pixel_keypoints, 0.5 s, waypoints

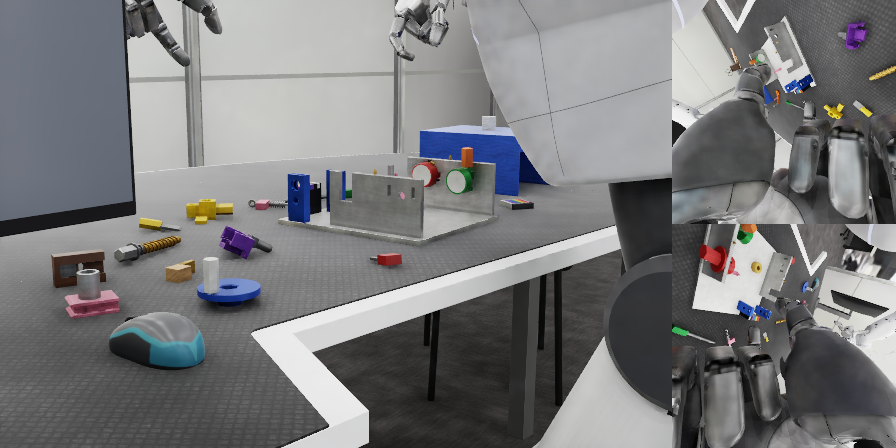R 148 -297 1385, 10 87 -49, 73 -39 -56, 37, tips -54 -73 197, -51 -119 197, -28 -79 94, -8 -80 88, 11 -86 81. L -170 -215 983, 66 72 22, -63 37 68, 61, tips -57 64 193, -56 138 194, -26 85 90, -5 87 85, 13 92 75. Camera 251, 0 -98 -20

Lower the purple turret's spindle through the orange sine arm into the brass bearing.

R577162500573253501601225499t500499500i500501500m500500500 L316232538318387514358364511t500500500i500500500
